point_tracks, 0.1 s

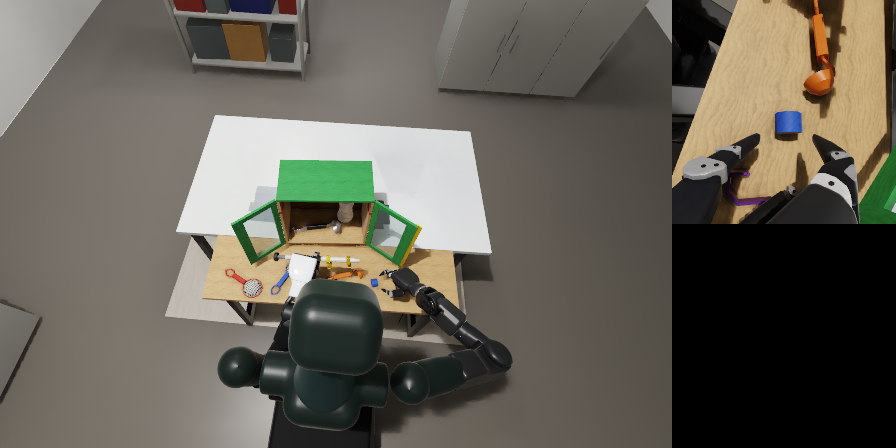R 174 223 1285, -58 26 77, -14 -96 23, 47, tips 22 62 204, 18 128 202, 3 69 135, -20 76 137, -43 84 138. L -61 121 1199, 44 -34 83, 3 -92 -39, 15, tips 7 93 183, 9 131 179, 20 97 133, 42 104 129, 65 111 125. Camera 1277, 2 -49 -87
0: (405.1, 278.3, 1.192)
1: (383.3, 291.7, 1.277)
2: (380.4, 273.9, 1.292)
3: (0.022, 0.062, 0.204)
4: (0.018, 0.128, 0.202)
5: (0.003, 0.069, 0.135)
6: (-0.020, 0.076, 0.137)
7: (-0.043, 0.084, 0.138)
10: (301.1, 273.7, 1.099)
11: (318.8, 253.7, 1.192)
12: (318.7, 262.3, 1.206)
13: (0.007, 0.093, 0.183)
14: (0.009, 0.131, 0.179)
15: (0.020, 0.097, 0.133)
16: (0.042, 0.104, 0.129)
17: (0.065, 0.111, 0.125)

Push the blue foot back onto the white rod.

0: (403.2, 277.4, 1.197)
1: (382.1, 290.6, 1.283)
2: (379.2, 273.3, 1.298)
3: (0.021, 0.063, 0.204)
10: (301.1, 273.7, 1.099)
11: (318.8, 255.5, 1.195)
12: (318.8, 260.5, 1.203)
